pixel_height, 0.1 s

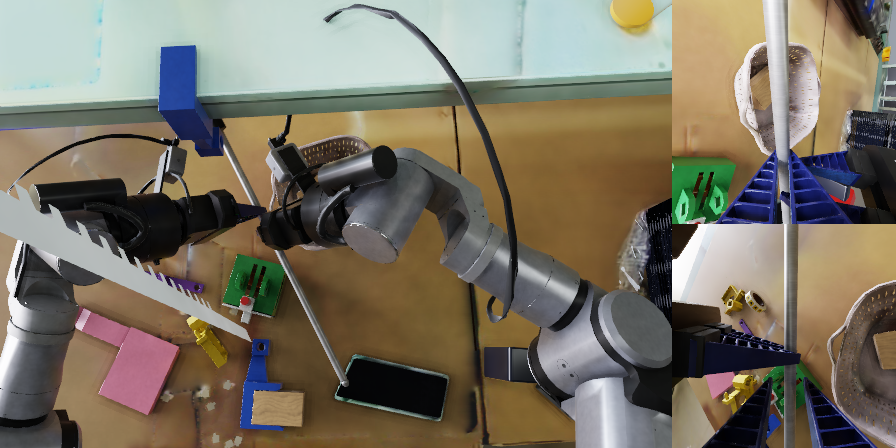R -105 753 181, -63 77 14, 71 49 51, 33. L -122 754 206, 67 66 35, 66 -74 12, 12. Camera 924, 0 97 24, 100 0 0

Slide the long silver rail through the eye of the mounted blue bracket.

R270228168499500499501 L259211173501500500488
